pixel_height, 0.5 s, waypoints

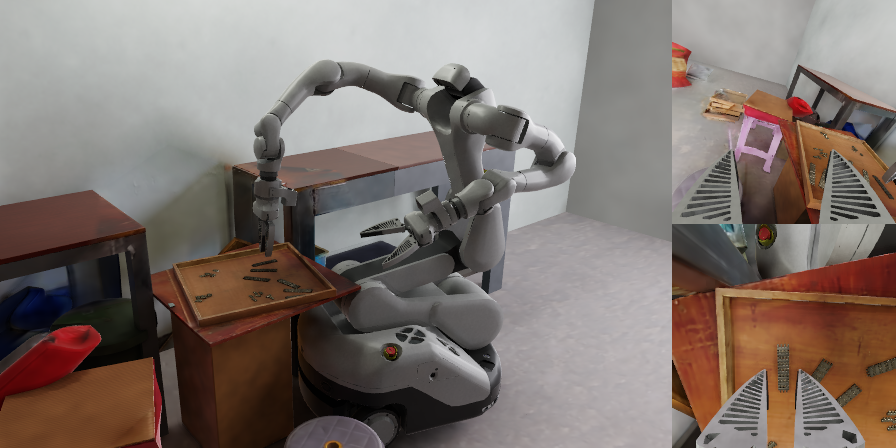R -229 755 1823, -8 100 -4, 46 0 -89, 39. L 102 619 1500, -89 35 -29, -41 -32 86, 119. Camera 830, 0 34 94, 100 0 0

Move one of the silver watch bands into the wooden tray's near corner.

R265259043503499497487 L374249211500500500499
